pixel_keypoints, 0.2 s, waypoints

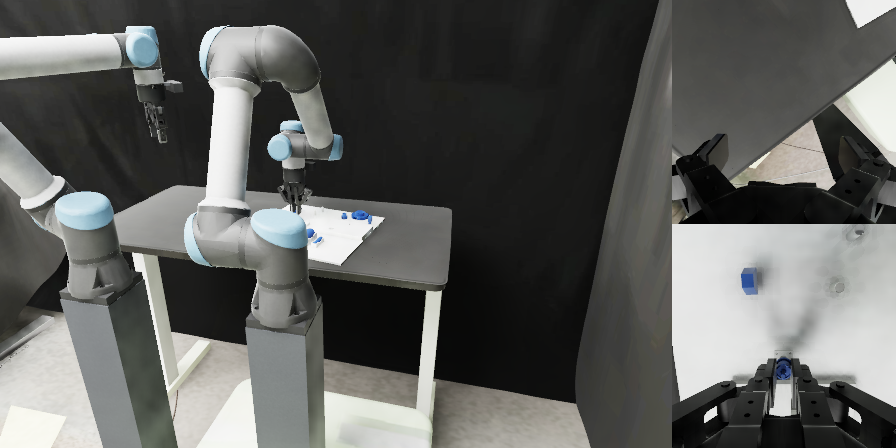R -142 -52 1536, 1 92 38, 91 16 -39, 12. L -529 -258 1304, 0 91 41, 56 34 -75, 85. Camera 585, -1 -92 -38

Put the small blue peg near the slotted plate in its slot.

R459429500457477499463478502
